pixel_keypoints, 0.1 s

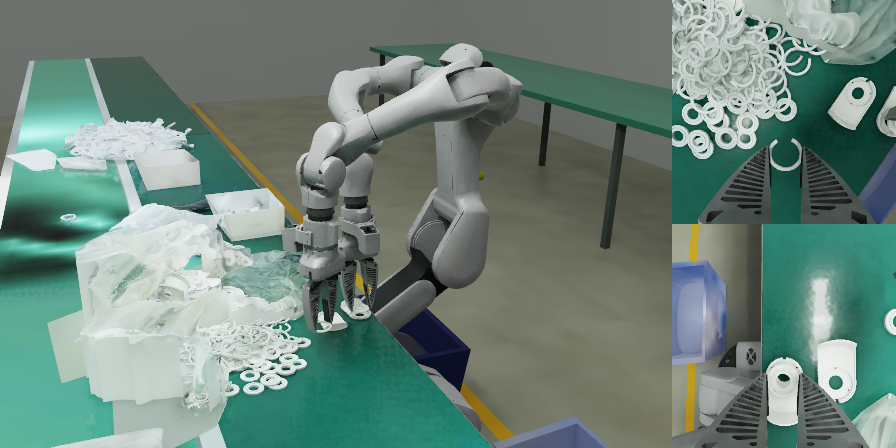R 57 190 1742, 4 97 24, -94 12 -32, 40. L -34 210 1565, 0 94 34, 64 -26 72, 41. Camera 810, 0 -94 -34

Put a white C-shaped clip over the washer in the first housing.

R522548499533618498514622500 L484568500492638497477650503
